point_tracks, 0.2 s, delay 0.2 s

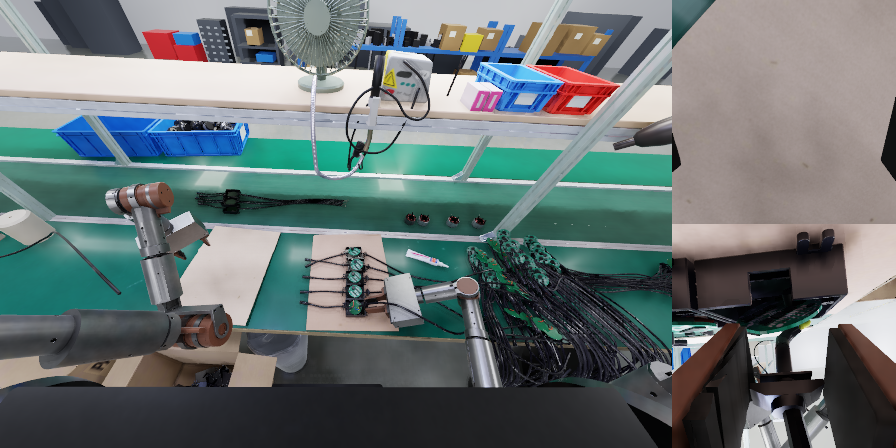R 109 258 681, -92 28 28, -2 67 -74, 24. L -469 81 711, -4 46 89, 80 -52 30, 72. Base. Head 0 49. Camera 720, 4 -67 -74
0: (408.4, 298.1, 0.647)
1: (369.5, 298.8, 0.697)
2: (370.9, 312.0, 0.664)
10: (171.2, 233.3, 0.604)
11: (208.2, 240.8, 0.725)
12: (180.6, 256.3, 0.697)
base: (0.000, 0.000, 0.000)
head: (0.000, 0.850)

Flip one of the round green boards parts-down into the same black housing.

0: (407.5, 298.1, 0.644)
1: (369.9, 301.1, 0.699)
2: (371.3, 312.7, 0.672)
base: (0.000, 0.000, -0.001)
